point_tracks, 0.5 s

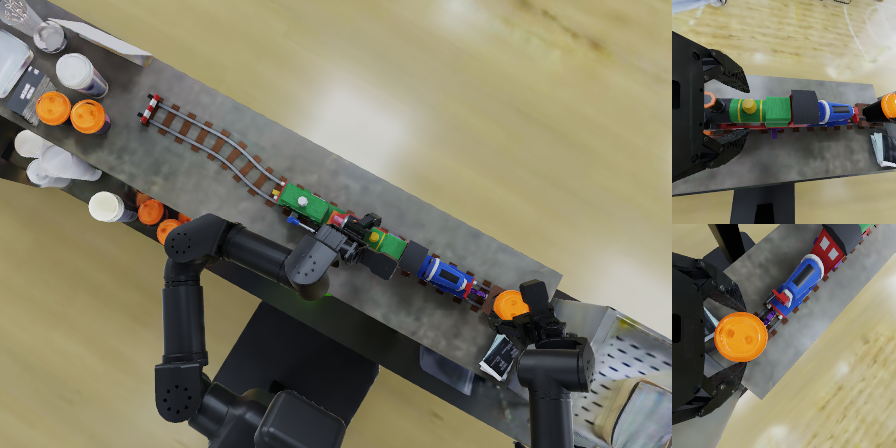R 440 209 1324, -7 -18 98, 96 -28 2, 89. L 86 35 1317, 35 -2 94, -46 87 19, 70. Camera 1438, 0 -8 -100
0: (529.9, 323.6, 1.206)
1: (488.8, 312.5, 1.323)
2: (529.8, 300.3, 1.325)
10: (354.9, 240.3, 1.205)
11: (361.7, 253.2, 1.326)
12: (378.4, 222.4, 1.309)

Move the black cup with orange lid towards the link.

0: (529.2, 323.6, 1.208)
1: (487.1, 313.0, 1.325)
2: (530.1, 300.1, 1.327)
10: (354.8, 240.3, 1.205)
11: (361.7, 253.2, 1.326)
12: (378.4, 222.4, 1.309)
